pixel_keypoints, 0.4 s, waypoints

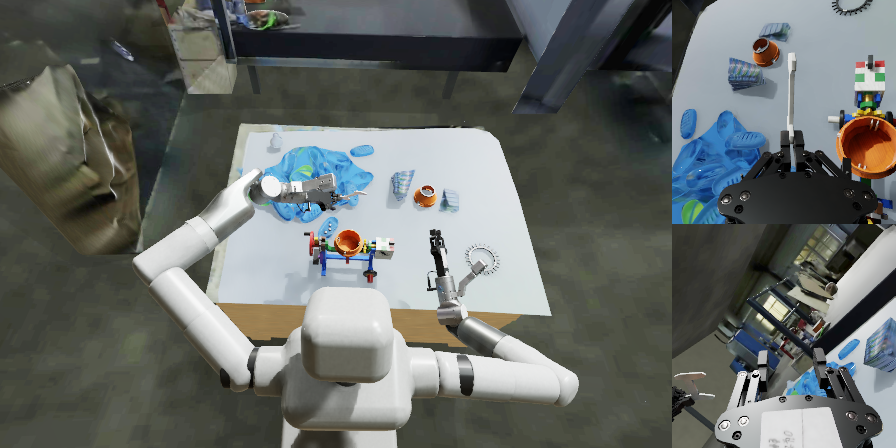R 324 35 1144, -13 -97 19, 57 9 81, 40. L 6 -84 1115, 79 2 62, 13 97 -20, 4. Camera 1243, 1 -51 -86

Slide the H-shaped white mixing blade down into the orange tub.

R611575504601519501607521507 L470456500503464501502457499
